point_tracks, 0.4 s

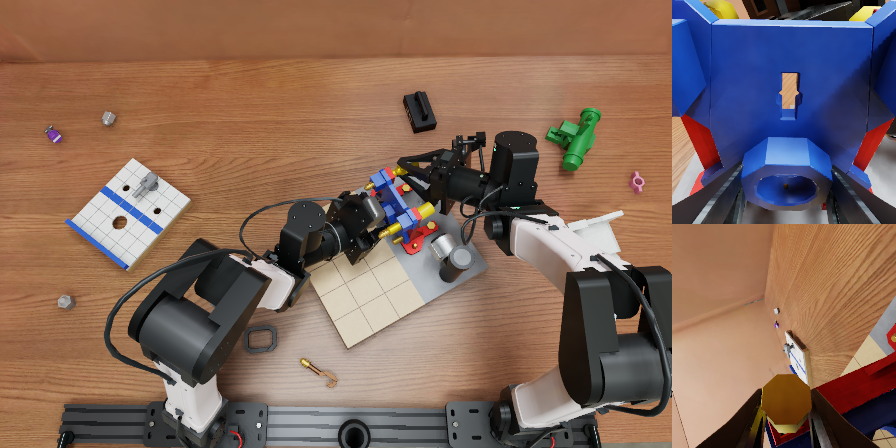R 118 -94 818, -83 -30 47, 18 64 74, 27. L 85 -12 850, 85 -34 41, 48 82 -31, 44. Camera 888, 0 -36 -93
0: (473.5, 187.7, 0.762)
1: (404.4, 158.4, 0.800)
2: (406.5, 178.5, 0.835)
10: (326.0, 241.1, 0.802)
11: (393.5, 231.9, 0.840)
12: (374.9, 202.4, 0.860)

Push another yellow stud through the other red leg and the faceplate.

0: (475.9, 177.1, 0.749)
1: (406.7, 154.3, 0.805)
2: (411.2, 176.2, 0.833)
10: (324.2, 240.7, 0.802)
11: (384.7, 219.9, 0.848)
12: (378.7, 210.9, 0.855)
